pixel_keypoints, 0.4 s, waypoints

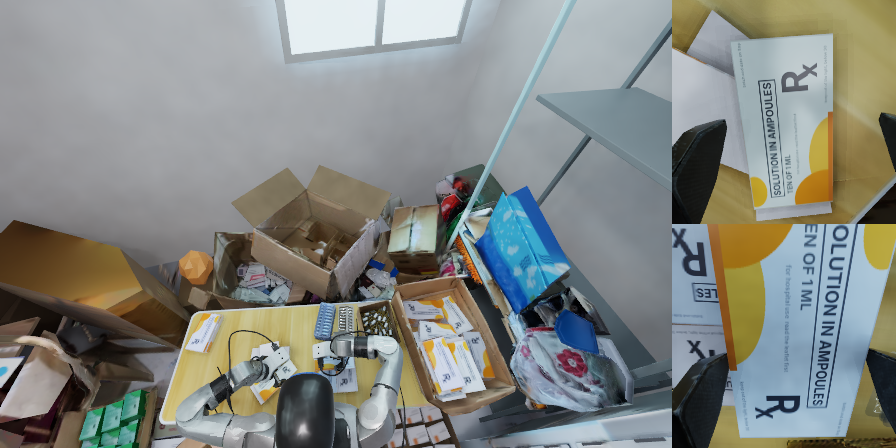R 0 507 985, -9 69 71, -10 -72 69, 75. L -211 530 939, 28 45 85, 63 58 -52, 81. Camera 1125, -3 -67 -74

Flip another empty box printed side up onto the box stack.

R502681507501715513500680504 L427717504450737503433698505
